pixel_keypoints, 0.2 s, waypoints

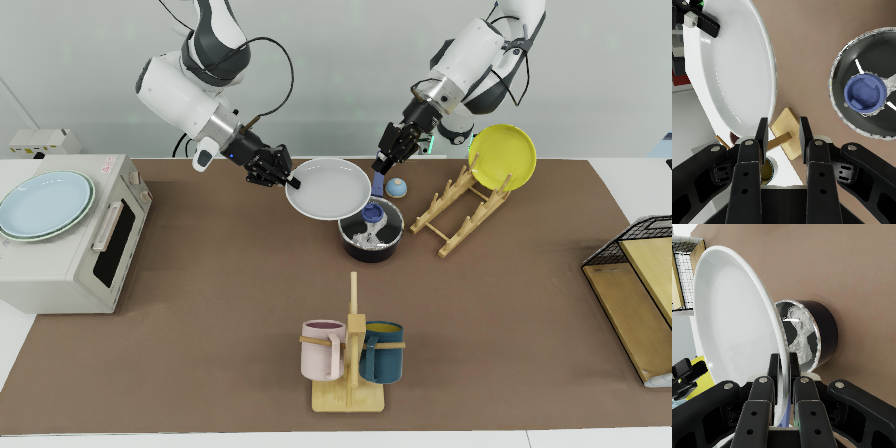R -94 -87 830, 72 52 47, -68 36 64, 11. L 99 -125 838, -60 76 26, 51 11 85, 30. Camera 889, 1 -58 -81

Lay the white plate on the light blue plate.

R380386501429435504423440496 L616342483586418477581412481
